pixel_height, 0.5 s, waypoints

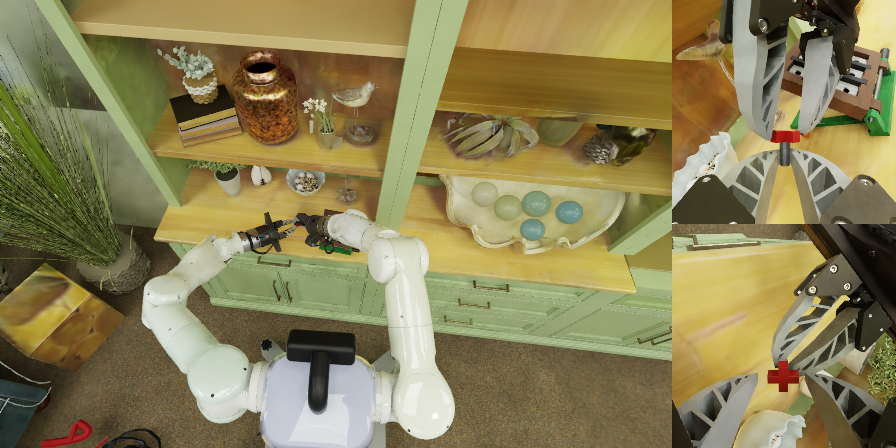R -125 1107 707, -63 64 44, -68 -73 9, 35. L -148 1120 712, 82 24 52, 30 60 -74, 6. Camera 1222, 1 84 54, 100 -1 0

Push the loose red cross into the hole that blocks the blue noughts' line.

R300224115499499500465 L294225101500499499494
